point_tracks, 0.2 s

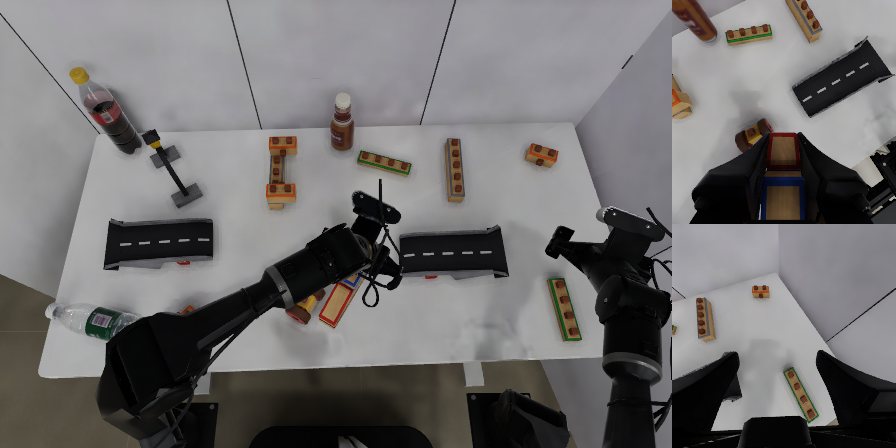R 441 36 727, 29 -30 91, 91 37 -17, 99. L 59 50 756, 24 6 97, 86 45 -24, 31. Camera 852, 0 -43 -90
0: (609.8, 272.6, 0.618)
1: (554.6, 231.9, 0.737)
2: (624.0, 258.0, 0.717)
10: (355.4, 251.9, 0.639)
11: (381.0, 257.9, 0.749)
12: (356.3, 245.0, 0.762)

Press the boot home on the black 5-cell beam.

0: (609.8, 272.6, 0.618)
1: (554.5, 231.7, 0.737)
2: (624.2, 258.0, 0.717)
10: (363.7, 255.0, 0.621)
11: (393.0, 262.4, 0.726)
12: (375.7, 248.7, 0.739)
